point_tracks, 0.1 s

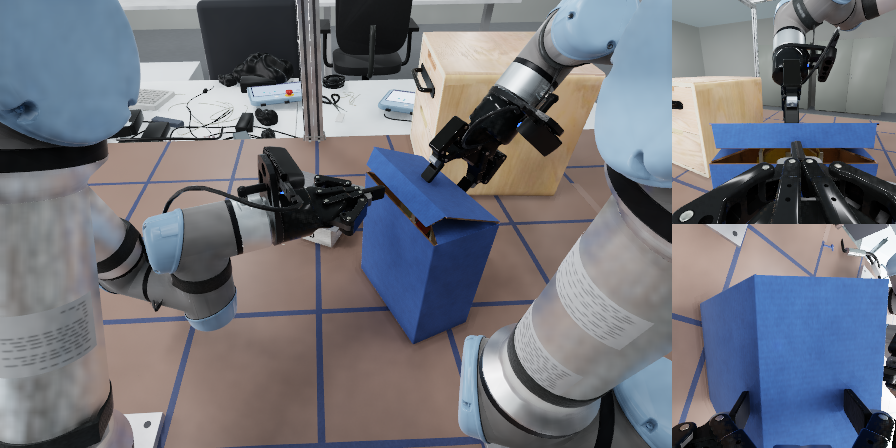R 174 -58 659, -56 76 33, -72 -25 -64, 88. L 62 -48 602, 91 -24 34, 41 59 -69, 0. Camera 644, -1 -76 -65
0: (489.5, 129.1, 0.620)
1: (457.1, 198.8, 0.694)
2: (421.2, 178.7, 0.624)
10: (303.0, 210.4, 0.561)
11: (379.8, 196.4, 0.595)
12: (373.4, 189.3, 0.609)

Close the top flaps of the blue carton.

0: (489.5, 129.1, 0.619)
1: (457.3, 198.9, 0.694)
2: (421.2, 178.7, 0.624)
10: (318.7, 222.8, 0.589)
11: (392.3, 199.8, 0.610)
12: (385.9, 192.8, 0.624)
